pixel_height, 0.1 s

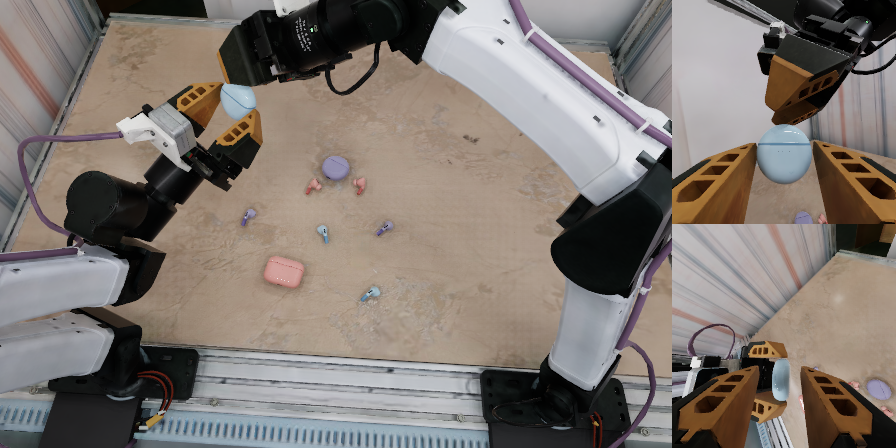R -99 390 420, -78 59 20, 55 50 67, 40. L -114 429 400, 63 -38 68, 75 8 -66, 49. Camera 716, 2 87 48, 100 -2 0

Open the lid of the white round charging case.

R245069328501500500500 L235105286499499500496
